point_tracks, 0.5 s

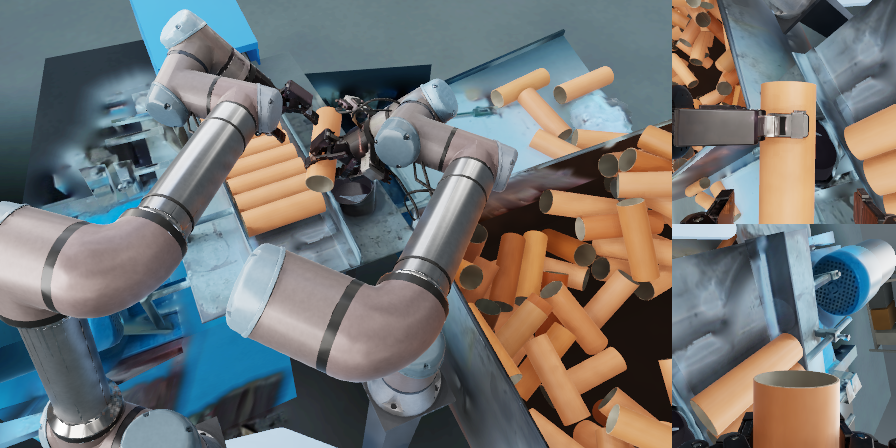R -34 -112 1221, -70 33 63, -71 -43 -56, 57. L -72 -190 1207, 65 46 61, -76 30 58, 87. Camera 1390, 0 -55 -84
0: (362.0, 145.3, 1.145)
1: (332.6, 178.5, 1.242)
2: (305.5, 160.3, 1.199)
10: (257.8, 95.0, 1.134)
11: (282.0, 140.4, 1.238)
12: (320.4, 119.6, 1.176)

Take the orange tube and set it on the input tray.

0: (361.3, 145.7, 1.145)
1: (325.0, 174.2, 1.231)
2: (311.8, 165.3, 1.210)
10: (268.5, 102.8, 1.149)
11: (291.6, 146.7, 1.253)
12: (329.9, 126.7, 1.191)
